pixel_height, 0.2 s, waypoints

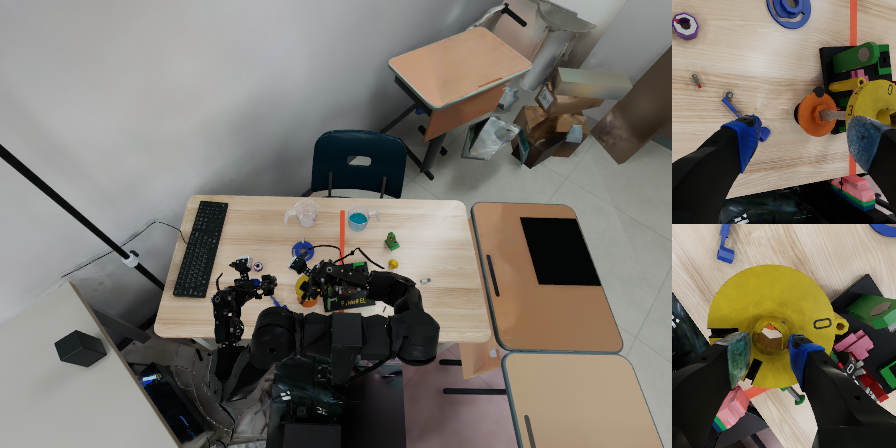R -66 1090 396, -30 94 17, 52 1 85, 24. L -201 1057 399, 36 75 56, 91 -41 -3, 55. Camera 1268, 2 87 50, 100 -2 0

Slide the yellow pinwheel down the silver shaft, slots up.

R308286173501500500476 L267281211500500500501
